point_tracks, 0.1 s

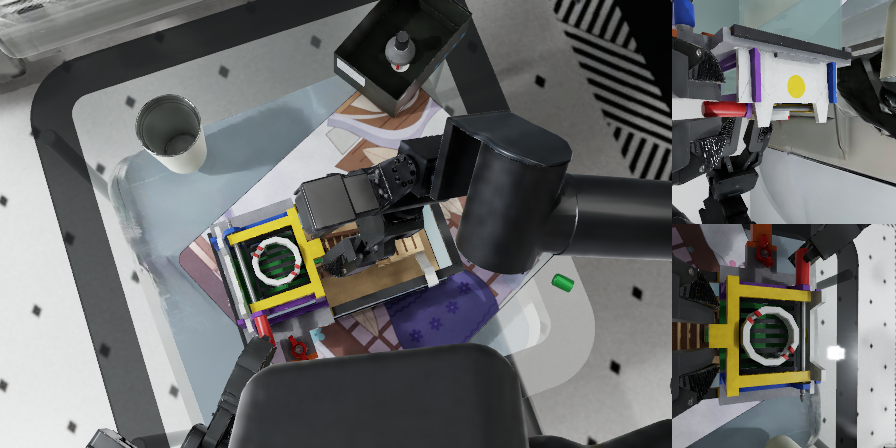R -12 25 1007, -47 34 82, -33 -92 20, 22. L -86 146 989, 45 -87 19, -1 -22 -98, 15. Camera 1174, 0 -21 -98
0: (376.7, 209.3, 0.909)
1: (331.7, 260.6, 1.003)
2: (320.4, 228.6, 1.011)
10: (214.9, 441.2, 0.966)
11: (261.7, 346.4, 0.972)
12: (264.4, 348.6, 1.006)

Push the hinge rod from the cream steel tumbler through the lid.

0: (376.8, 209.7, 0.909)
1: (333.7, 266.3, 1.002)
2: (318.6, 223.5, 1.012)
10: (215.0, 440.4, 0.966)
11: (262.2, 346.1, 0.980)
12: (263.8, 347.4, 0.999)
